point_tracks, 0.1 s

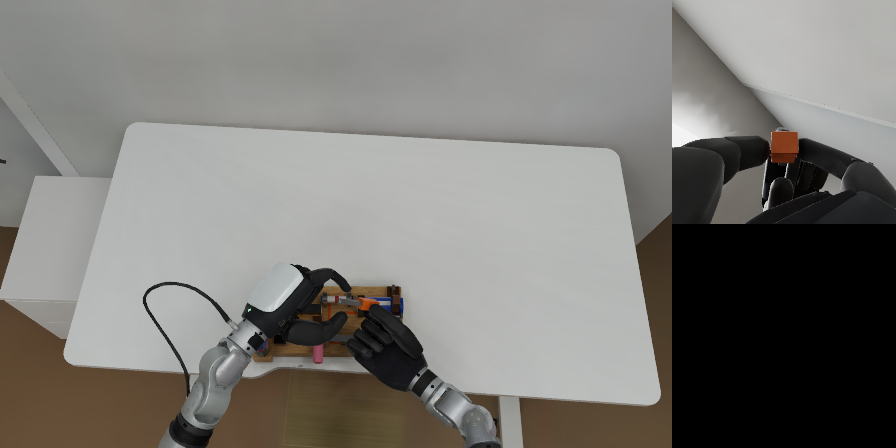R 57 142 1014, -45 -81 -38, -41 -19 89, 19, tips -11 94 189, -11 129 192, -17 98 120, -37 101 116, -58 103 121. L 13 131 991, 88 6 47, 12 -99 -10, 34, tips -6 79 199, -5 128 203, 5 92 124, 26 97 121, 46 101 126. Camera 1193, 0 -45 -89
0: (397.9, 357.0, 1.059)
1: (374.6, 310.2, 0.996)
2: (364.2, 302.9, 1.031)
3: (-0.011, 0.094, 0.189)
4: (-0.011, 0.129, 0.192)
5: (-0.017, 0.098, 0.120)
6: (-0.037, 0.101, 0.116)
7: (-0.058, 0.103, 0.121)
10: (277.4, 302.0, 0.934)
11: (345.7, 286.1, 0.988)
12: (341.8, 317.5, 0.993)
13: (-0.006, 0.079, 0.199)
14: (-0.005, 0.128, 0.203)
15: (0.005, 0.092, 0.124)
16: (0.026, 0.097, 0.121)
17: (0.046, 0.101, 0.126)

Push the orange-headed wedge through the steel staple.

0: (397.8, 357.1, 1.060)
1: (371.9, 308.4, 1.005)
2: (366.5, 304.7, 1.023)
4: (-0.010, 0.129, 0.192)
10: (282.7, 303.1, 0.940)
11: (350.1, 288.1, 0.995)
12: (346.2, 318.3, 1.000)
